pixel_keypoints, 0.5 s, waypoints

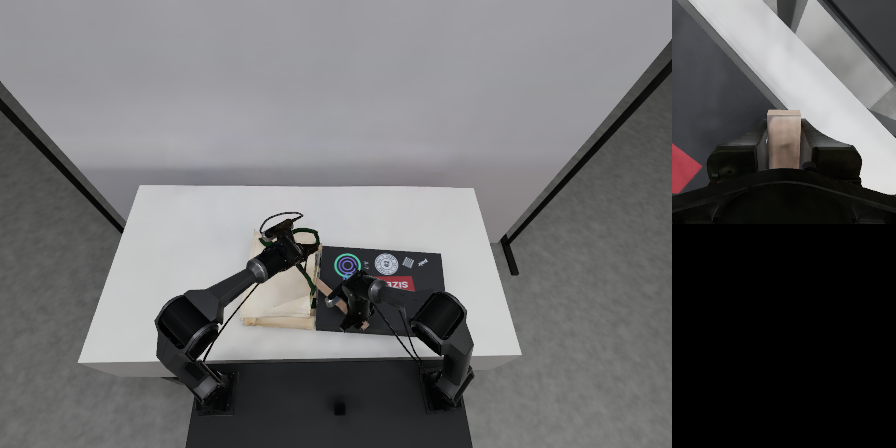R 74 297 1051, 10 65 76, -71 58 -40, 24. L -121 91 1024, -2 11 99, -95 32 -5, 12. Camera 1145, 3 -53 -85

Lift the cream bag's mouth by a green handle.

R558646450558669452553675462 L455545500456548500462545500
